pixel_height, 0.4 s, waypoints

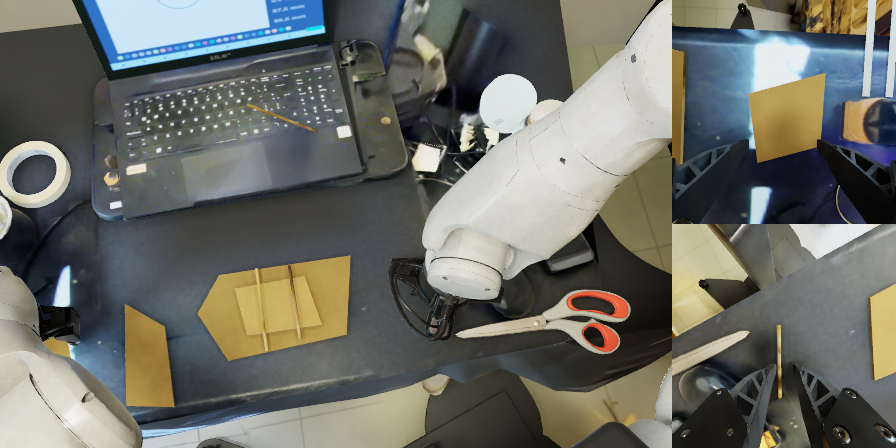R 143 930 220, -1 100 0, -96 -1 27, 23. L -414 951 153, -3 99 -13, -98 -6 -18, 81. Camera 965, 0 94 33, 100 0 0

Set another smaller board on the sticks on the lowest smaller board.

R437293034500500500501 L038345014500500501501
